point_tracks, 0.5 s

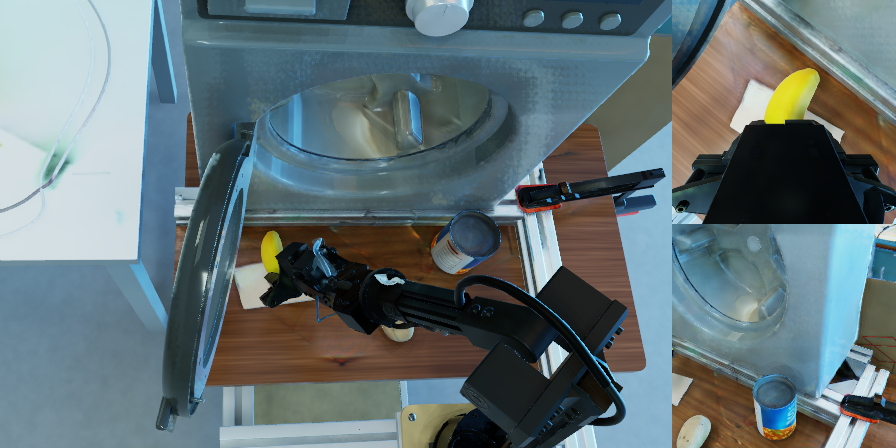R -59 60 786, -43 -2 90, 73 -60 34, 26. Camera 817, 13 -34 -93
0: (329.1, 284.0, 0.678)
1: (272.0, 286.3, 0.778)
2: (301.1, 262.3, 0.794)

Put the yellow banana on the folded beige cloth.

0: (325.0, 293.1, 0.697)
1: (277.8, 288.4, 0.801)
2: (290.0, 277.9, 0.808)
